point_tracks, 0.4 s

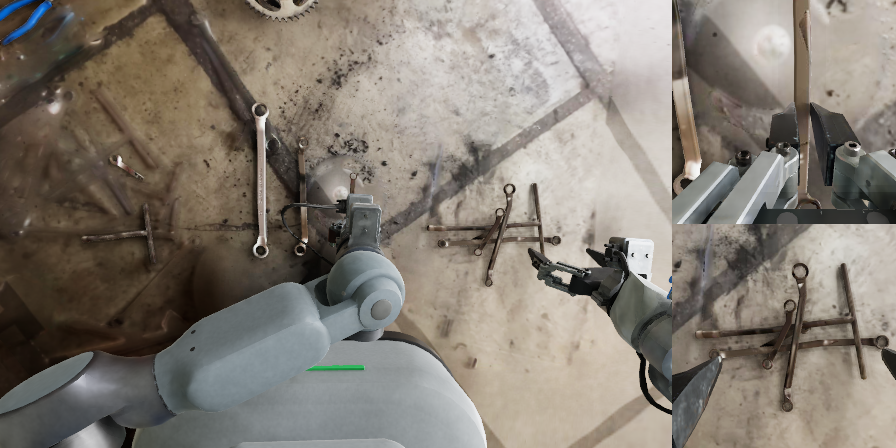R 374 43 610, -5 -40 92, 100 1 6, 101. L 31 -11 730, -2 -32 95, 100 5 4, 10. Camera 789, 6 4 -100
0: (611.0, 289.9, 0.500)
1: (522.9, 249.5, 0.606)
2: (592.3, 249.7, 0.613)
10: (355.7, 239.8, 0.617)
11: (359.0, 218.7, 0.731)
12: (344.0, 217.9, 0.730)

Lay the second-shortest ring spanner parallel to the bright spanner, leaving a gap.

0: (611.0, 290.0, 0.500)
1: (523.0, 249.6, 0.607)
2: (592.4, 249.7, 0.614)
10: (350.8, 238.8, 0.663)
11: (350.7, 218.9, 0.778)
12: (341.4, 218.5, 0.776)
